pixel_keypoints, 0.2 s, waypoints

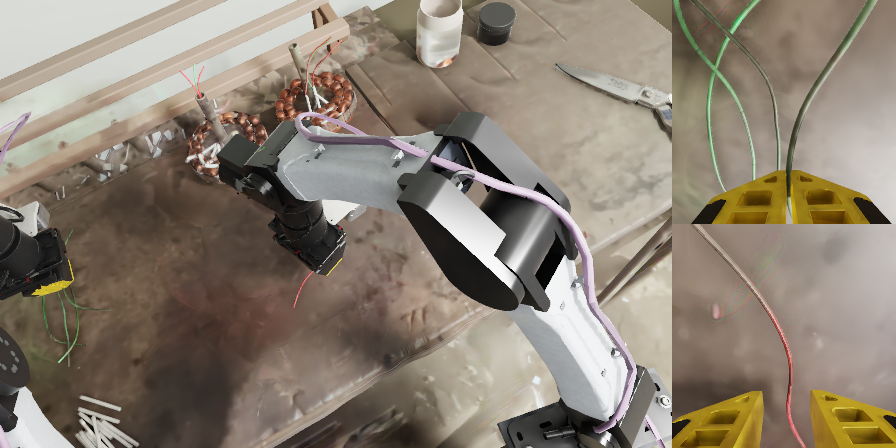R -30 47 760, 11 47 87, 76 53 -38, 24. L -406 85 759, 10 46 88, 90 -43 12, 1. Camera 714, -10 -46 -88

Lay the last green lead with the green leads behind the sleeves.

R470501527471543525494570523 L190550552244595544233602545
